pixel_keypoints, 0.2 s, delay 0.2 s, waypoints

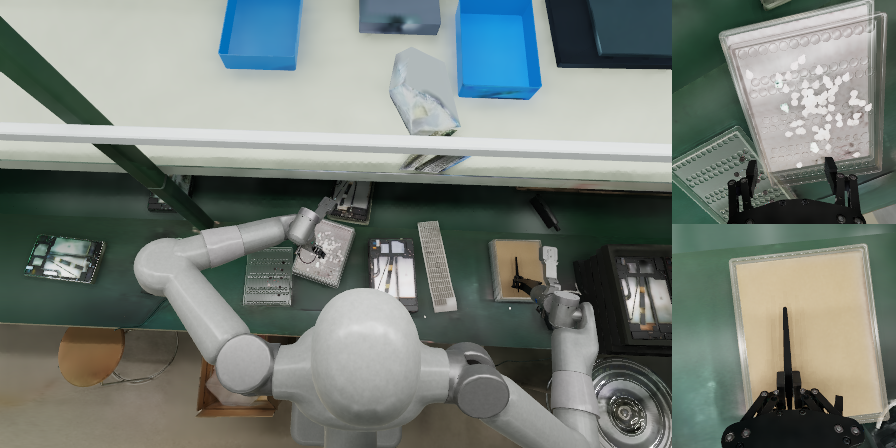R 603 182 1196, 4 -17 98, 100 8 -3, 7. L -86 86 1200, 0 30 95, 89 44 -14, 70. Camera 1282, -1 -30 -95

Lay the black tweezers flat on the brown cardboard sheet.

R705594504683576503689576504 L470524499487549498460529500
